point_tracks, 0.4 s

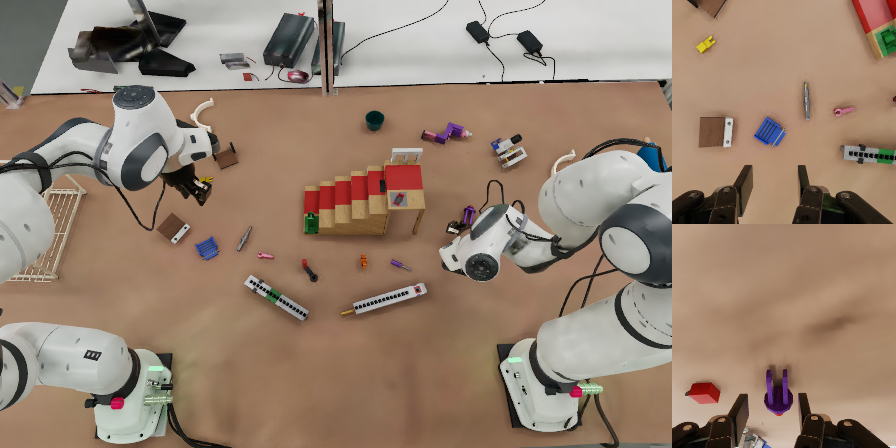R 390 8 1275, 20 -25 95, -96 -25 13, 46. L -346 -66 1062, 1 44 90, 90 38 -20, 41. Camera 1206, -1 -44 -90
0: (473.3, 238.0, 1.161)
1: (480.4, 229.4, 1.271)
2: (458.1, 223.7, 1.279)
10: (177.6, 169.9, 0.954)
11: (204.9, 201.8, 1.056)
12: (183.8, 192.5, 1.068)

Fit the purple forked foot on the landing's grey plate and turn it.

0: (472.5, 234.8, 1.188)
1: (479.6, 225.9, 1.297)
2: (458.0, 220.4, 1.305)
10: (177.6, 170.0, 0.954)
11: (204.9, 201.9, 1.056)
12: (183.8, 192.5, 1.068)
